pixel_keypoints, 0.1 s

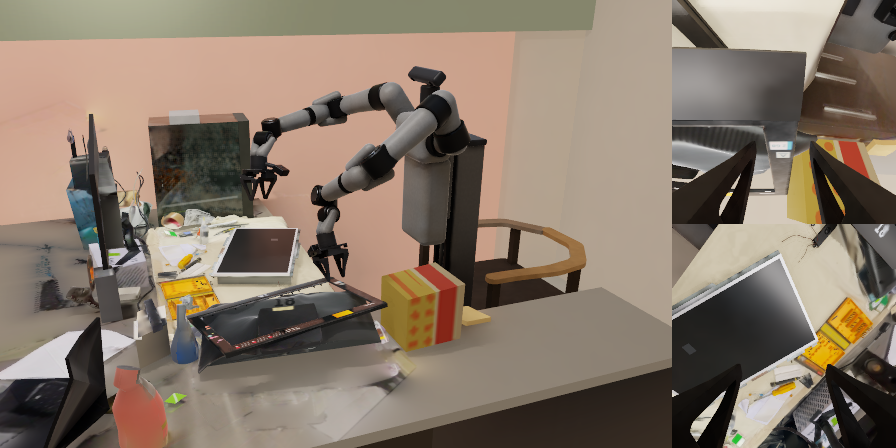R -259 -93 2040, -2 99 13, -46 10 -88, 80. L -2 159 1875, 24 97 -3, 84 -19 50, 49. Camera 901, 0 -94 -34

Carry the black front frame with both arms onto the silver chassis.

R423405500430457498416460502 L490522501510574503488583501
